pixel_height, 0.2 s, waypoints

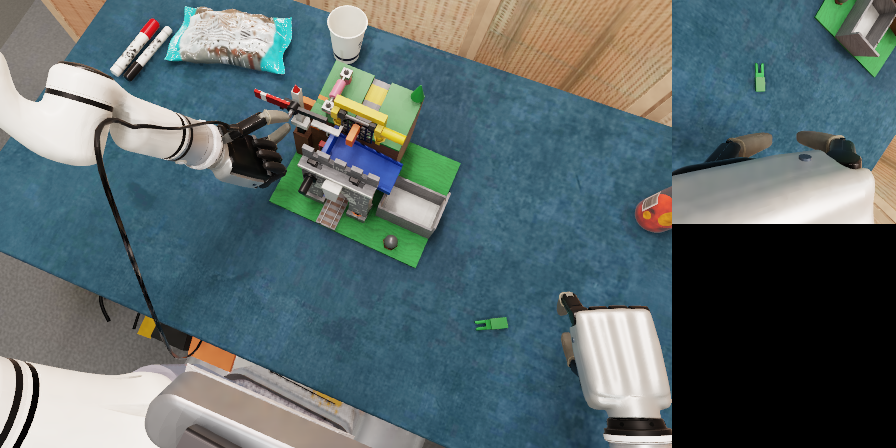R 297 586 47, -5 93 36, -13 -36 92, 23, tips -4 74 124, -2 122 131, -9 86 77, -27 86 72, -46 90 69. L -73 596 349, 79 2 61, -1 100 -1, 15, tips -1 76 133, 0 117 139, 10 86 85, 28 87 81, 46 93 78. Camera 767, 0 95 30, 100 0 0

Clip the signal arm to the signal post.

R561324174497500500507t500500500i500500500m500500500 L259131170503502503507t500501500i500499500l500500500
